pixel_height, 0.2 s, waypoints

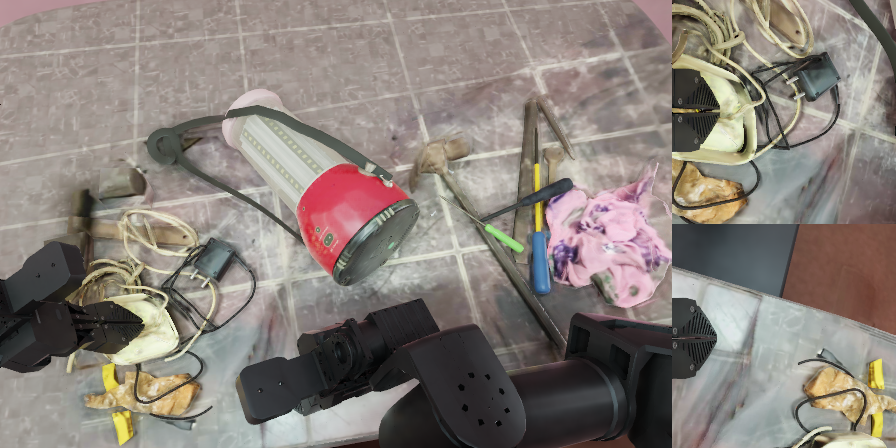R -49 743 71, -35 93 -14, -37 0 93, 0. L -271 730 155, 38 91 19, 45 0 -89, 3. Camera 761, 0 92 38, 100 0 0

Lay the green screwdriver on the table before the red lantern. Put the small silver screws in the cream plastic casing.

R304389042500500500500 L130328030500500500512
